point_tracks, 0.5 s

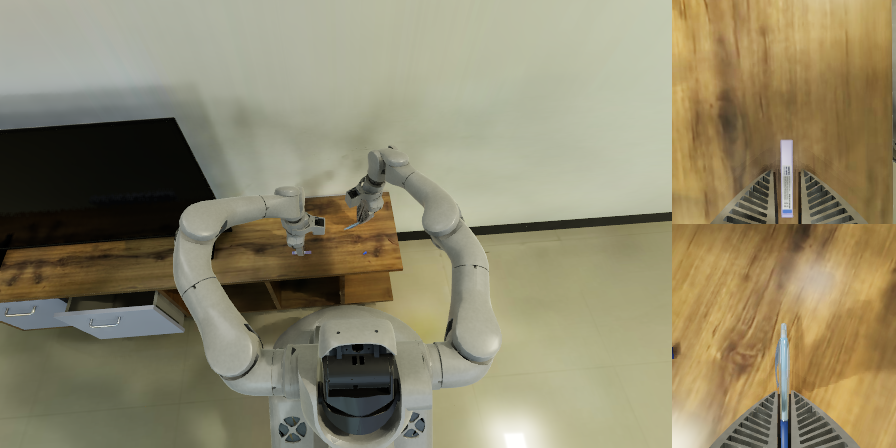R 94 -14 1435, -15 55 82, -47 -77 43, 7. L -127 98 1397, 1 51 86, 3 86 -51, 19. Camera 1264, -2 -52 -86
0: (367.8, 201.2, 1.337)
1: (362.8, 223.0, 1.429)
2: (359.2, 217.5, 1.441)
10: (298.3, 234.7, 1.294)
11: (301.4, 255.3, 1.387)
12: (301.6, 245.9, 1.407)

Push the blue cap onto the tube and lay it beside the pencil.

0: (366.7, 203.1, 1.350)
1: (361.8, 224.7, 1.442)
2: (358.9, 220.4, 1.452)
10: (298.3, 234.6, 1.294)
11: (301.5, 255.5, 1.387)
12: (301.6, 245.6, 1.408)
